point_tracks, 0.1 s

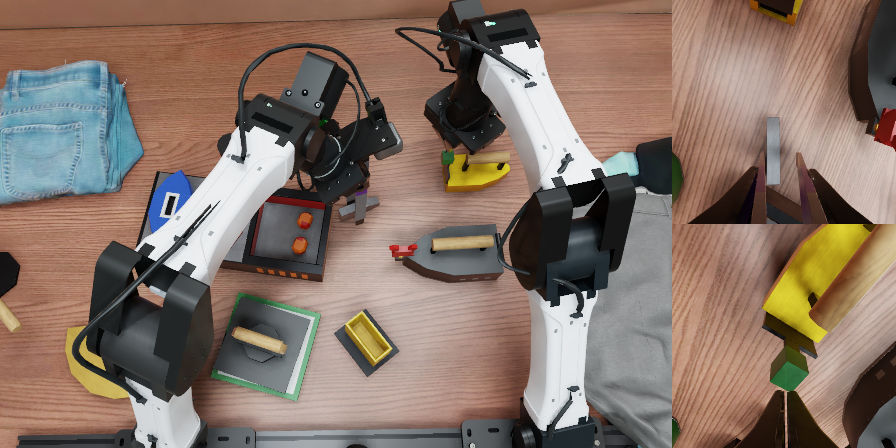R 178 -123 874, -2 38 93, 61 74 -29, 4. L 33 -66 825, 48 19 86, 38 84 -39, 26. Camera 893, 0 -34 -94
0: (469.9, 99.5, 0.763)
1: (446.2, 139.2, 0.878)
2: (456.7, 150.0, 0.871)
10: (316.5, 154.3, 0.722)
11: (364.7, 191.3, 0.815)
12: (352.1, 165.7, 0.834)

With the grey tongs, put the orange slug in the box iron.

0: (469.9, 99.6, 0.763)
1: (446.1, 139.0, 0.878)
2: (456.8, 150.1, 0.871)
10: (322.6, 156.9, 0.715)
11: (371.6, 195.1, 0.807)
12: (359.8, 169.6, 0.825)
